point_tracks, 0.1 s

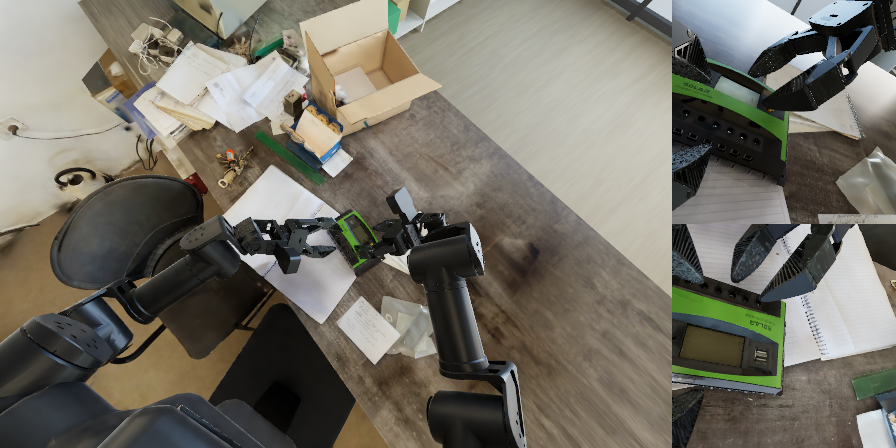R 74 42 787, -62 6 78, 64 -54 54, 90. L 6 43 778, 83 7 55, -33 86 39, 57. Camera 813, 0 -31 -95
0: (393.5, 237.9, 0.693)
1: (349.7, 249.8, 0.757)
2: (372.0, 228.1, 0.817)
10: (300.5, 237.2, 0.712)
11: (333.7, 249.9, 0.793)
12: (342.6, 227.4, 0.763)

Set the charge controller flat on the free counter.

0: (391.7, 239.3, 0.701)
1: (348.7, 250.8, 0.766)
2: (370.5, 229.5, 0.825)
10: (302.1, 237.6, 0.720)
11: (334.8, 250.1, 0.801)
12: (343.6, 228.1, 0.771)
